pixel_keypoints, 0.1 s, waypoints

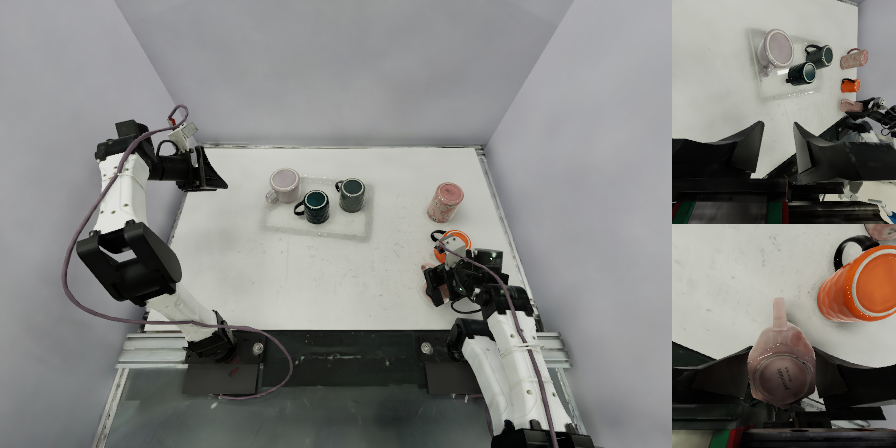R 296 166 812, -26 -6 96, 90 -39 22, 81. L -319 -107 782, 58 -10 81, 81 -7 -59, 46. Camera 858, 0 -51 -86

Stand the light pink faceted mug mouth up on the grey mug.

R637608494594598497618578492 L336440501390438498374443504
